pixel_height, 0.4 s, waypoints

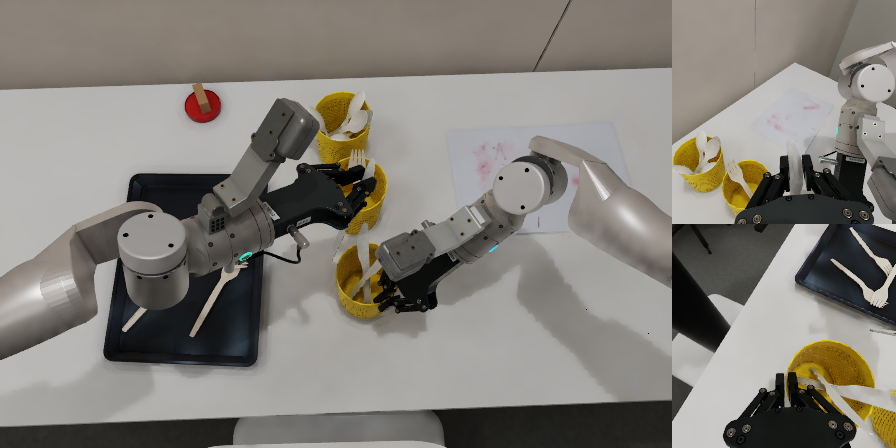R 64 750 187, -61 71 -35, -50 -1 87, 5. L 30 580 291, 78 35 51, 60 -19 -78, 15. Camera 852, 0 93 38, 100 0 0

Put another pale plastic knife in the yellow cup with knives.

R383303102500500500495 L368216221507496481485
